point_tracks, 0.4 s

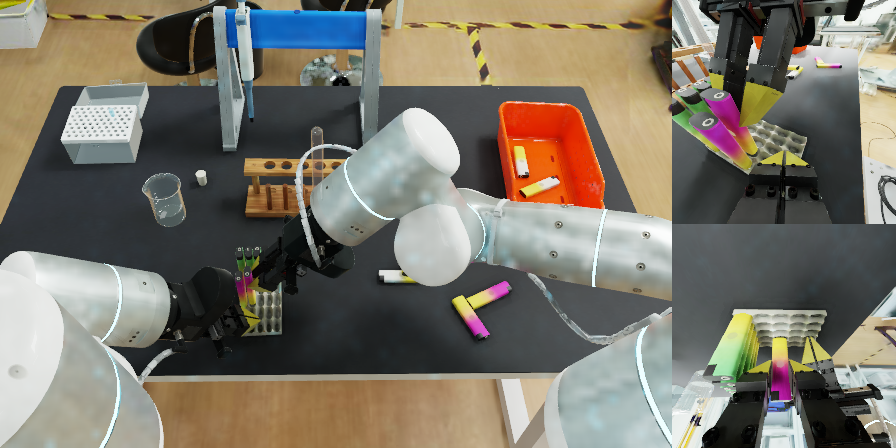R -124 88 948, -65 50 56, 5 77 -63, 21. L -135 156 953, 62 20 76, 44 71 -55, 0. Camera 859, 1 -63 -78
0: (304.6, 243.1, 0.881)
1: (257.2, 269.6, 0.961)
2: (256.4, 291.1, 0.936)
10: (189.3, 316.1, 0.862)
11: (252.9, 327.7, 0.948)
12: (248.3, 317.6, 0.959)

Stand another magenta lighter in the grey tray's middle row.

0: (304.5, 244.8, 0.883)
1: (257.0, 274.2, 0.960)
2: (256.5, 289.3, 0.942)
